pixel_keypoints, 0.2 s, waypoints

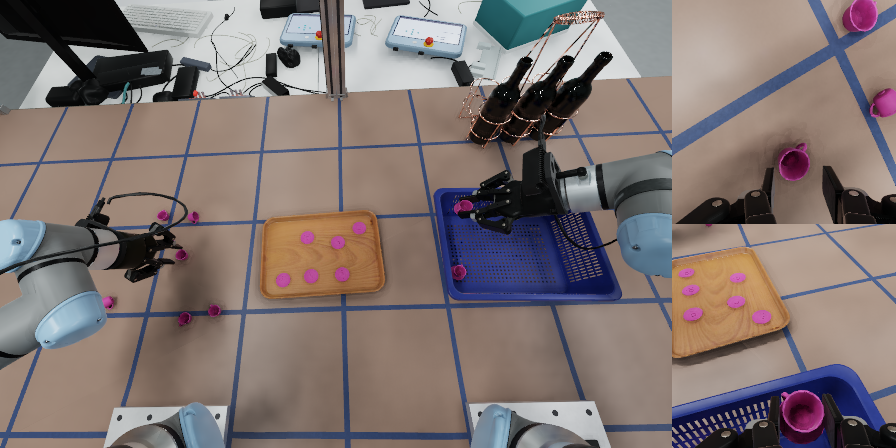R 284 -37 616, -67 11 73, 27 -88 38, 35. L -407 74 698, 18 15 97, 45 -89 6, 39. Camera 697, -5 -41 -91

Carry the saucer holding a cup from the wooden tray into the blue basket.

R673490645618512629619488620 L294541499343531499332559499
